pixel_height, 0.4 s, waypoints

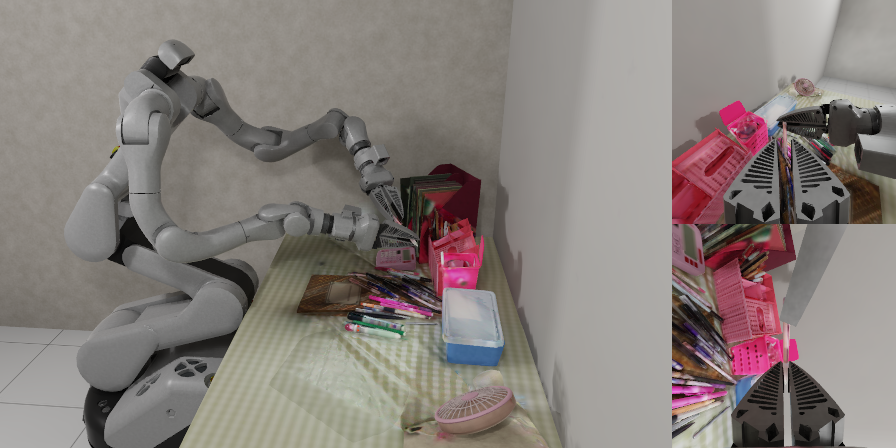R 216 671 1714, 96 23 12, 25 -95 -19, 8. L 172 633 1799, 36 59 -72, -90 1 -44, 23. Camera 880, 0 34 94, 100 0 0

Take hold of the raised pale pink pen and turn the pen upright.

R408250169550499525492 L394220237480501491501
